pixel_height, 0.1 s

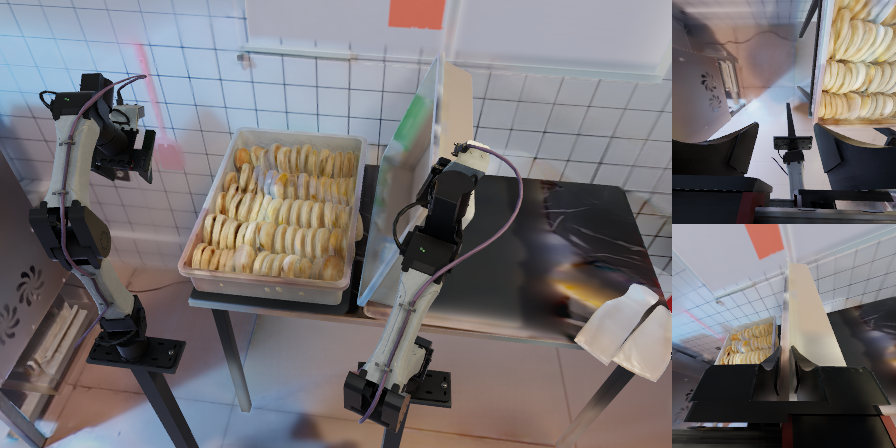R 200 670 770, 14 2 99, 94 30 -14, 14. L -466 786 901, 8 89 45, 99 -2 -14, 87. Camera 1081, 0 72 69, 100 -1 0

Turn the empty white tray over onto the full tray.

R441177414496511482486 L130175295
